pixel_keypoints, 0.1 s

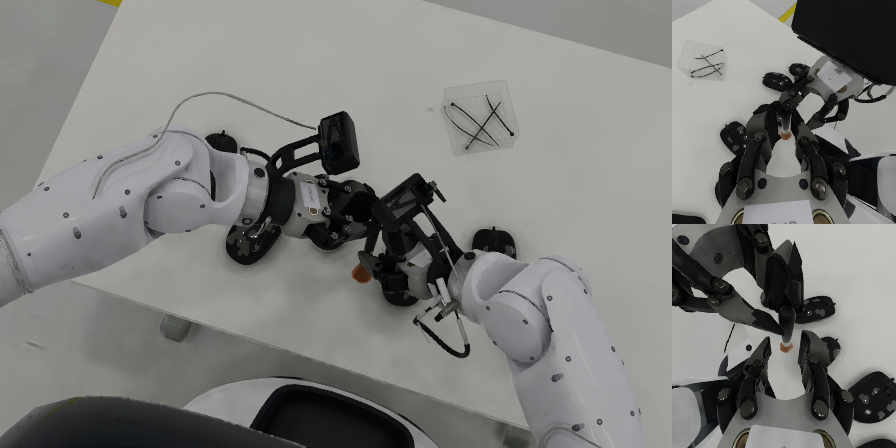R 50 31 1021, -66 -23 72, 70 -52 49, 39. L 42 -3 988, 89 18 42, 12 80 -59, 13. Camera 1121, 0 -32 -95

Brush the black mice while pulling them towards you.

R609571502521550503551516500 L445468500535506504533487496
